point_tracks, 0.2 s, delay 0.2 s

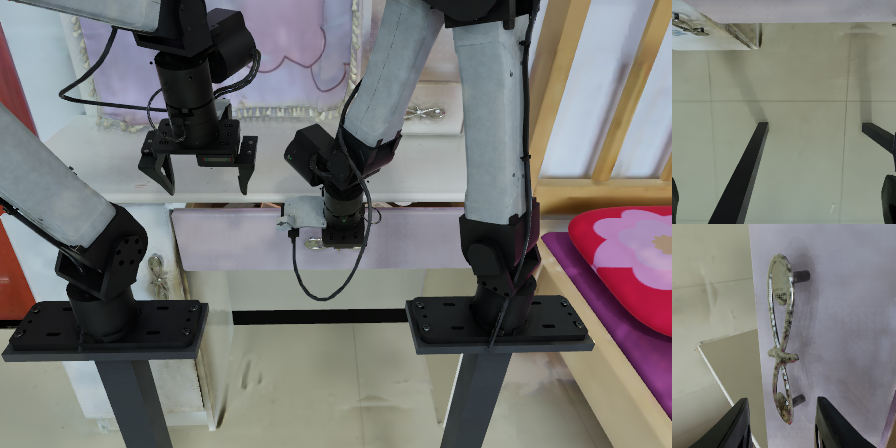R 10 19 824, -1 39 92, -3 -92 39, 34. L -180 -55 664, -5 68 74, 100 0 6, 98. Camera 413, 3 -84 -55
0: (343.2, 205.1, 0.714)
1: (342.2, 249.1, 0.814)
2: (341.2, 220.5, 0.835)
10: (192.4, 112.2, 0.576)
11: (250.0, 185.1, 0.668)
12: (164.6, 184.6, 0.660)

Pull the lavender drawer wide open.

0: (340.7, 210.8, 0.736)
1: (338.3, 252.2, 0.837)
2: (337.3, 224.5, 0.857)
